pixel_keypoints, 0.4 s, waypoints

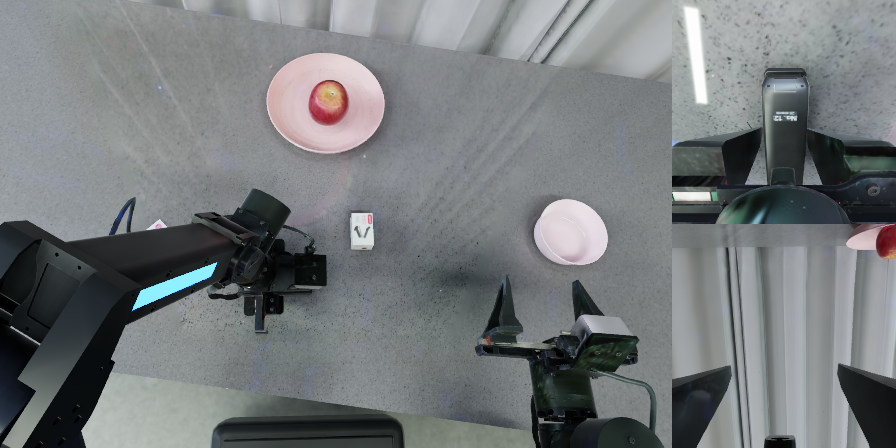R 247 77 503, 6 -88 46, -99 -9 -6, 85. L -102 102 702, 16 33 93, -2 -94 33, 44. Camera 715, 6 -33 -94

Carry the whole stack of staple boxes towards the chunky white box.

R723755500 L383563358420559382421617381
